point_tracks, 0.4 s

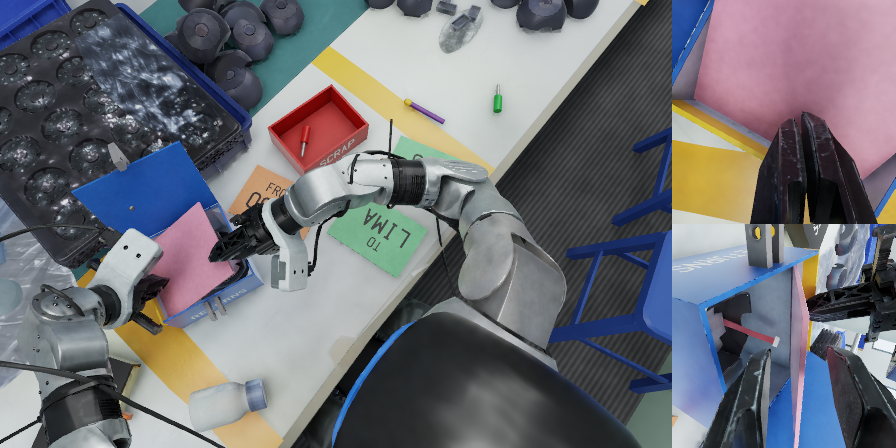R -153 44 582, -80 48 36, -43 -4 -90, 29. L -251 83 610, 24 -12 96, 86 49 -16, 0. Camera 690, 0 -31 -95
0: (290.7, 213.2, 0.539)
1: (235.4, 255.9, 0.604)
2: (211.4, 256.8, 0.559)
10: (95.2, 307.6, 0.495)
11: (166.7, 285.7, 0.608)
12: (155.7, 278.6, 0.612)

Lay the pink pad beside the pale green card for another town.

0: (287.3, 215.5, 0.539)
1: (225.6, 258.3, 0.591)
2: (215.8, 258.7, 0.573)
10: (95.2, 307.6, 0.494)
11: (166.8, 285.7, 0.608)
12: (155.8, 278.5, 0.612)
